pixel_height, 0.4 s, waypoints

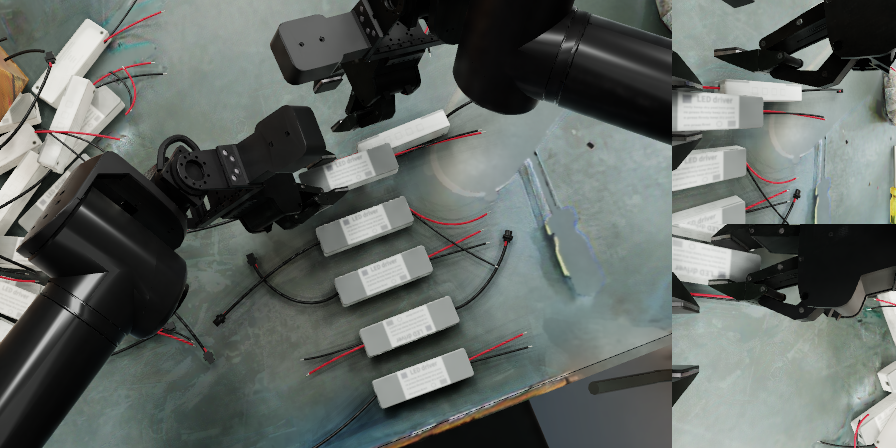R 1 903 313, -39 91 -17, -40 0 92, 39. L -10 921 237, 66 71 24, 34 0 -94, 31. Camera 975, 0 98 20, 100 0 0

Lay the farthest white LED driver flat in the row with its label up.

R347105071500500500499 L328184055500500500469
